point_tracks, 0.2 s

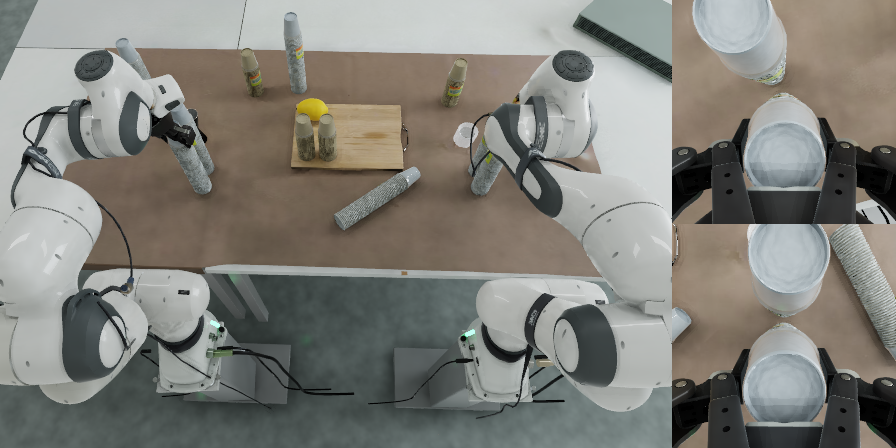R 409 -200 1100, 2 20 98, 100 1 -2, 52. L -385 -203 1107, 8 21 98, 96 25 -13, 52. Camera 1130, -1 -44 -90
0: (523.5, 121.0, 0.982)
1: (489.5, 141.7, 1.100)
2: (519.3, 142.0, 1.099)
10: (155.5, 120.1, 0.990)
11: (192.1, 144.5, 1.102)
12: (165.2, 137.9, 1.112)

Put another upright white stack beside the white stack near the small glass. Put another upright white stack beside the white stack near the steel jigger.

0: (525.0, 123.5, 0.982)
1: (491.0, 143.6, 1.100)
2: (520.4, 143.9, 1.099)
10: (154.4, 119.2, 0.997)
11: (190.5, 143.6, 1.110)
12: (163.8, 136.8, 1.119)
